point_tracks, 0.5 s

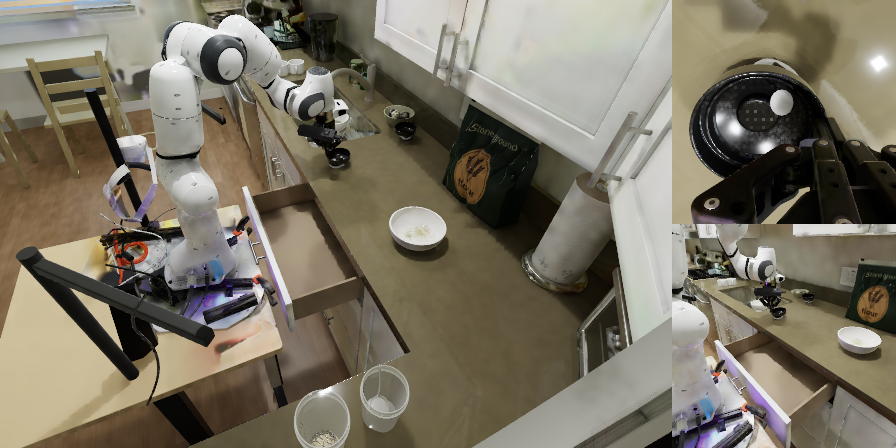R -32 -284 1424, 6 61 79, -93 -25 27, 5. Camera 1013, 0 -73 -69
0: (325.2, 127.4, 1.329)
1: (330.8, 152.9, 1.421)
2: (325.0, 151.7, 1.427)

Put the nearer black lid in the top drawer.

0: (324.4, 127.4, 1.327)
1: (329.6, 152.8, 1.419)
2: (324.9, 151.8, 1.424)
